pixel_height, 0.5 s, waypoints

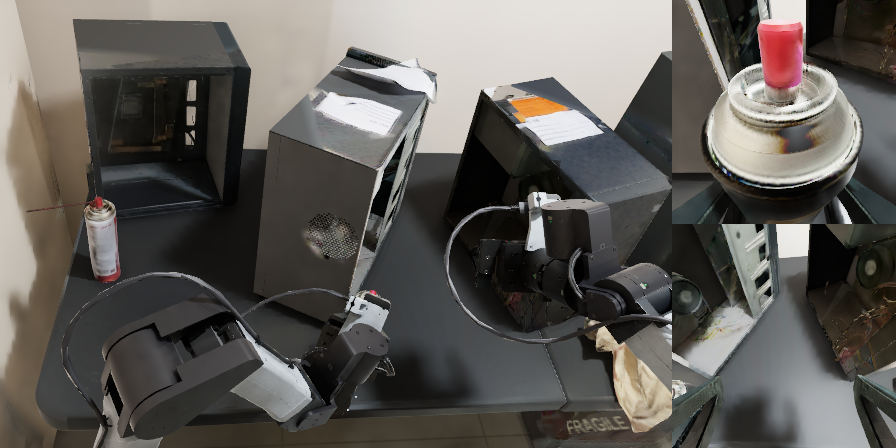R 345 570 581, -10 58 81, 99 0 11, 98. L 158 755 572, 31 31 90, 94 5 -34, 51. Camera 862, 10 68 73, 99 -15 0

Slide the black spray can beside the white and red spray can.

R508256292 L318314133505487493490
